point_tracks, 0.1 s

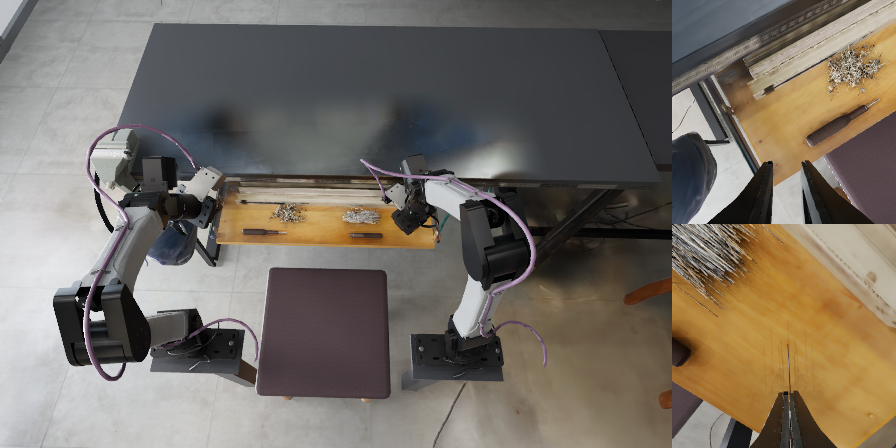R 189 2 1060, -9 36 93, 77 -57 29, 0. L -296 -44 953, 32 -6 95, 85 47 -25, 16. Camera 977, -1 -46 -89
0: (417.9, 207.3, 0.948)
1: (402.9, 226.8, 1.057)
2: (408.2, 222.7, 1.063)
10: (180.8, 206.8, 0.839)
11: (220.5, 209.3, 0.948)
12: (209.2, 202.6, 0.957)

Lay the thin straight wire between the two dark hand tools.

0: (418.4, 204.2, 0.934)
1: (402.3, 223.9, 1.042)
2: (407.6, 219.7, 1.048)
10: (180.8, 206.8, 0.839)
11: (220.6, 209.3, 0.948)
12: (209.3, 202.6, 0.957)
